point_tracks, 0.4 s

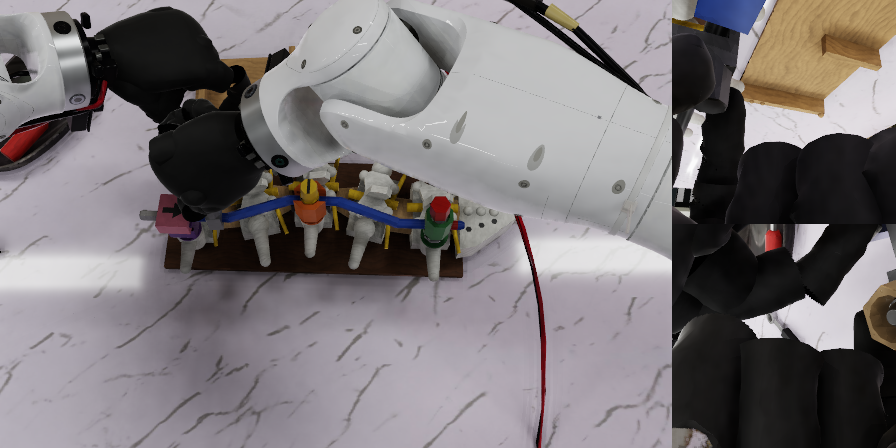R -125 -65 632, -11 -9 99, 95 -30 8, 23, tips -15 -126 207, -7 -153 199, -24 -125 103, -9 -127 94, 10 -120 89. L -121 -105 655, 39 64 66, 65 -70 29, 9, tips 6 150 190, 4 160 183, -15 136 94, 0 135 82, 16 127 79. Camera 700, -2 -35 -93
0: (197.0, 157.0, 0.514)
1: (189.0, 164.9, 0.631)
2: (231.0, 152.2, 0.634)
3: (-0.015, -0.126, 0.207)
4: (-0.007, -0.153, 0.199)
5: (-0.024, -0.125, 0.103)
6: (-0.009, -0.127, 0.094)
7: (0.010, -0.120, 0.089)
10: (150.3, 22.8, 0.575)
11: (228.7, 112.5, 0.659)
12: (208.5, 131.3, 0.650)
13: (0.006, 0.150, 0.190)
14: (0.004, 0.160, 0.183)
15: (-0.015, 0.136, 0.094)
16: (0.000, 0.135, 0.082)
17: (0.016, 0.127, 0.079)

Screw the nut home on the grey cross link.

0: (177.6, 161.3, 0.512)
1: (192.8, 160.9, 0.631)
2: (220.8, 158.8, 0.631)
10: (150.0, 22.6, 0.576)
11: (225.3, 115.3, 0.658)
12: (211.6, 128.1, 0.652)
13: (0.006, 0.151, 0.190)
